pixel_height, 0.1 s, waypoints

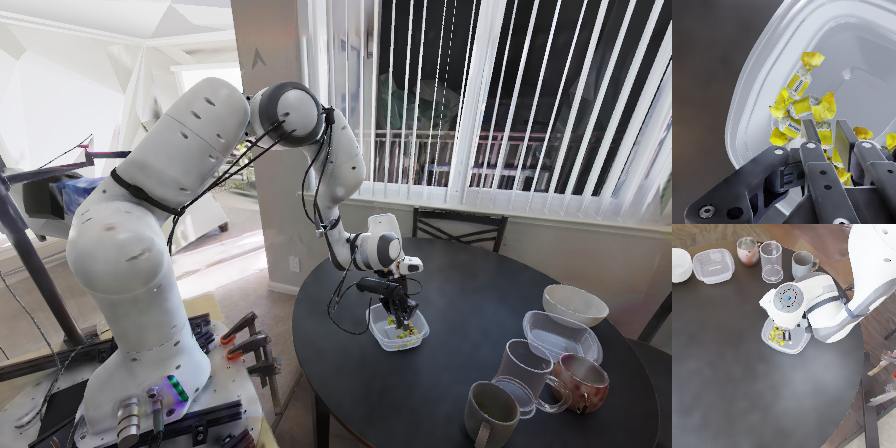R 197 617 623, 21 94 -25, -62 33 71, 19. Camera 663, 0 41 91, 100 1 0

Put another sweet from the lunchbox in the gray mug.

R404326041499503499501
